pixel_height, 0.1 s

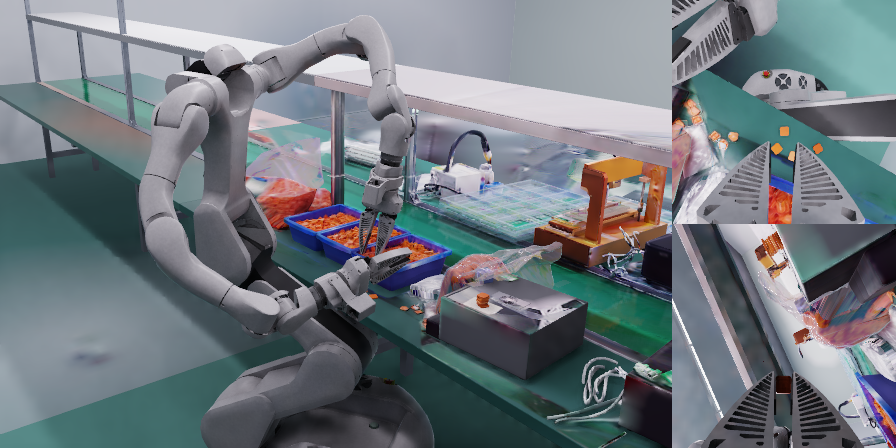R 167 675 1619, 85 -21 49, -6 88 48, 21. L 91 715 1754, -19 98 -4, -88 -15 44, 32. Camera 869, 0 34 94, 100 0 0

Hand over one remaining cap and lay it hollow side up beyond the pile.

R427258206452491500498 L365266094501527484501
